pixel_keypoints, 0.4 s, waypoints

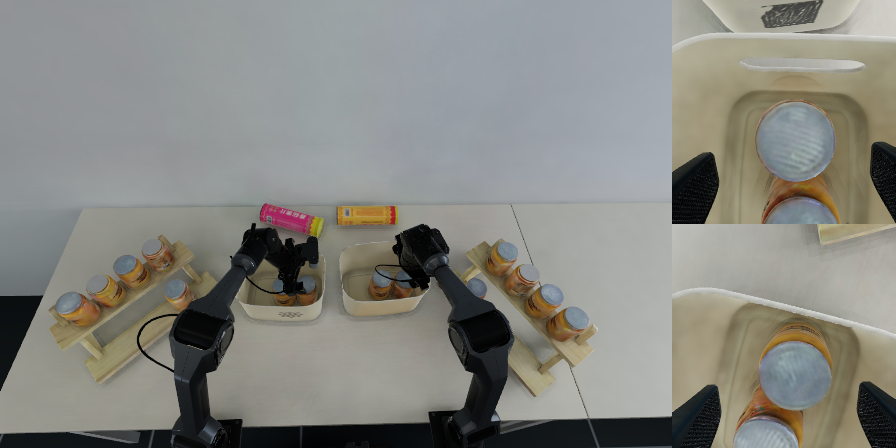R 208 130 1052, 10 43 90, 35 83 -44, 80. L -98 147 1044, 32 51 80, 8 83 -55, 83. Camera 1085, 1 -57 -82

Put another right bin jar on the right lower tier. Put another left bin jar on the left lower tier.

R569557551561560546577607536 L452564549468618540471567543
